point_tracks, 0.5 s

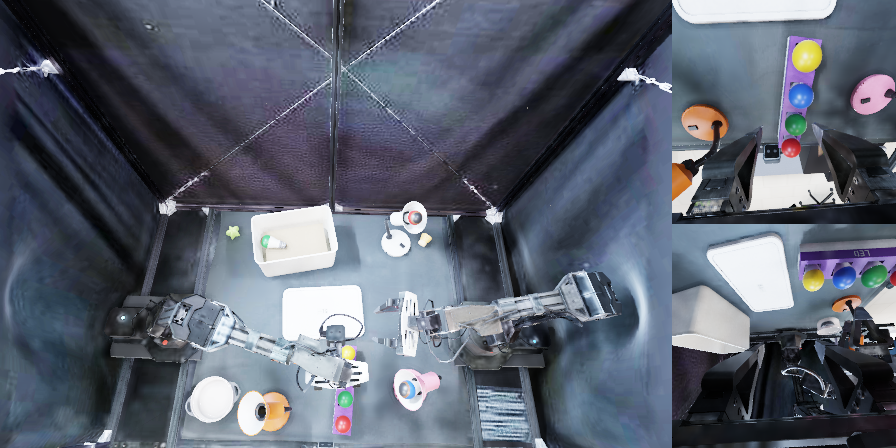R 109 264 994, -66 25 71, -12 89 -43, 61. L 2 408 1003, 0 42 91, 100 -5 2, 60. Camera 1230, 3 -44 -90
0: (415.0, 322.0, 0.909)
1: (378.9, 309.8, 1.011)
2: (376.7, 341.2, 0.976)
10: (336.8, 376.3, 0.895)
11: (352.0, 378.1, 1.004)
12: (321.7, 379.9, 1.003)

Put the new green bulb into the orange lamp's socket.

0: (414.9, 321.9, 0.909)
1: (378.9, 309.6, 1.012)
2: (376.6, 341.3, 0.976)
10: (344.6, 391.5, 0.879)
11: (358.7, 394.7, 0.986)
12: (327.8, 393.0, 0.987)
